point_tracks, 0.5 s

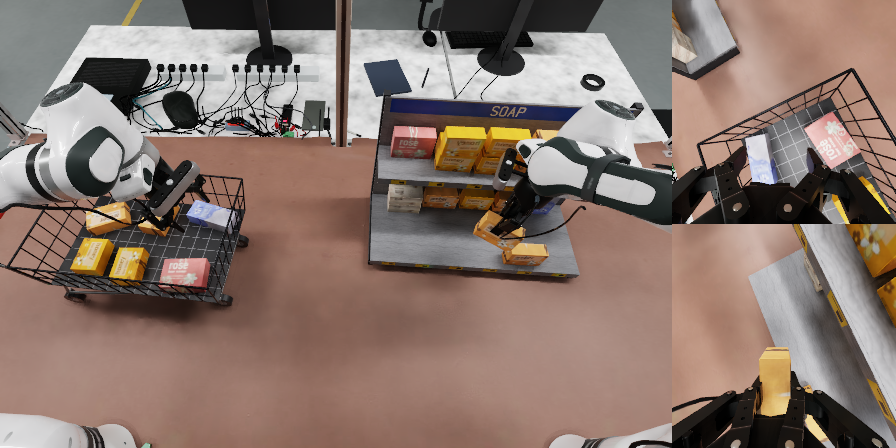R 395 3 931, -24 55 80, 43 -68 60, 34. L -323 -20 870, 27 51 82, -53 79 -32, 82. Camera 1011, 0 -54 -84
0: (530.1, 194.9, 0.835)
1: (496.4, 232.8, 0.915)
2: (500.3, 217.7, 0.947)
10: (160.2, 183.4, 0.772)
11: (179.1, 232.9, 0.853)
12: (208.2, 197.9, 0.886)

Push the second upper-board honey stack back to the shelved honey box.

0: (553.3, 199.7, 0.845)
1: (528.3, 232.6, 0.939)
2: (527.4, 225.8, 0.950)
10: (132.1, 182.2, 0.793)
11: (152.8, 231.6, 0.872)
12: (176.0, 195.6, 0.916)
